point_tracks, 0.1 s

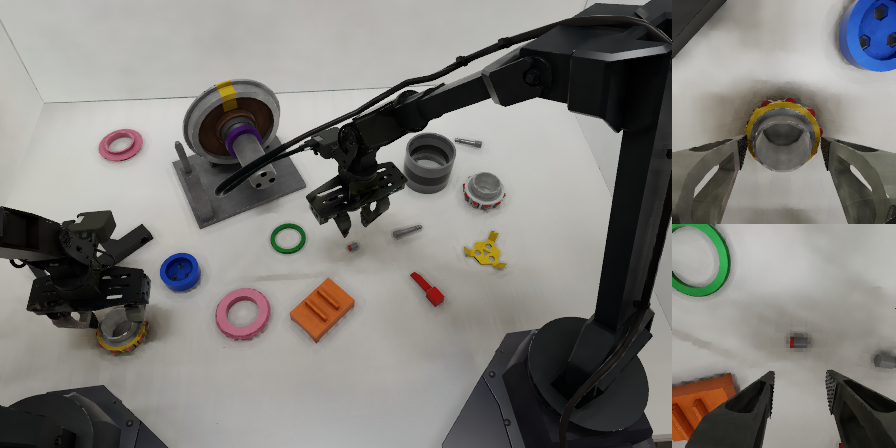R 30 3 777, -4 58 81, 87 -38 31, 32. L -326 144 716, 1 57 82, 100 -8 4, 64. Camera 715, -1 -56 -83
0: (360.5, 177.0, 0.680)
1: (340.6, 232.2, 0.769)
2: (368.5, 219.7, 0.785)
10: (81.2, 283.1, 0.617)
11: (145.4, 318.2, 0.718)
12: (88.3, 322.9, 0.714)

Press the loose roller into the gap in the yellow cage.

0: (360.3, 177.2, 0.680)
1: (340.5, 232.4, 0.769)
2: (368.3, 219.9, 0.786)
10: (82.4, 285.6, 0.620)
11: (146.3, 320.6, 0.721)
12: (88.9, 325.4, 0.717)
